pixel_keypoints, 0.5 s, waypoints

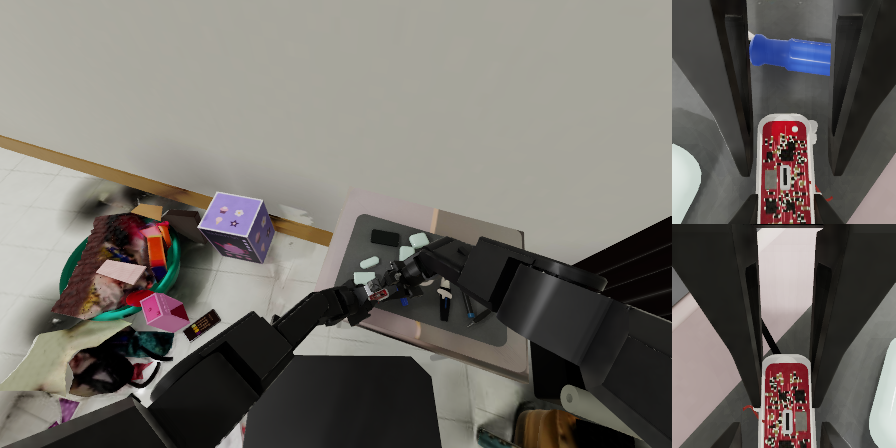R 131 192 748, -66 59 46, -39 -80 46, 32. L 101 205 748, 71 7 70, 39 80 -47, 22. Base. Camera 764, 1 -51 -86

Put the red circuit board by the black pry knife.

R582570501551611507545594496 L506621501539620504533603499 B500500500
